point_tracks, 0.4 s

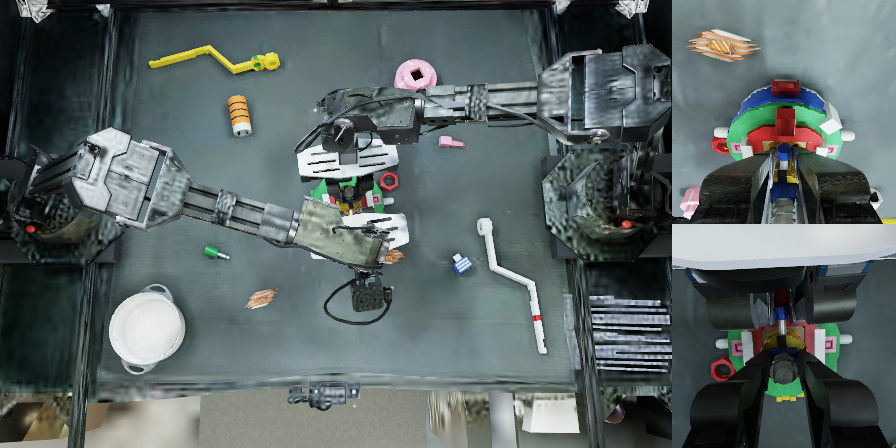R 22 -47 932, 3 44 90, -99 11 -3, 22. L 28 -7 939, -5 -15 99, -98 17 -3, 10. Camera 990, 0 -24 -97
0: (348.5, 156.1, 0.824)
1: (361.3, 194.4, 0.932)
2: (336.5, 197.3, 0.931)
10: (359.4, 231.7, 0.821)
11: (343.9, 221.3, 0.939)
12: (361.4, 218.2, 0.939)

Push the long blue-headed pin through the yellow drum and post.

0: (349.1, 155.3, 0.829)
1: (356.4, 194.1, 0.937)
2: (344.6, 195.4, 0.936)
10: (358.6, 227.6, 0.819)
11: (346.6, 217.2, 0.937)
12: (358.3, 215.1, 0.938)
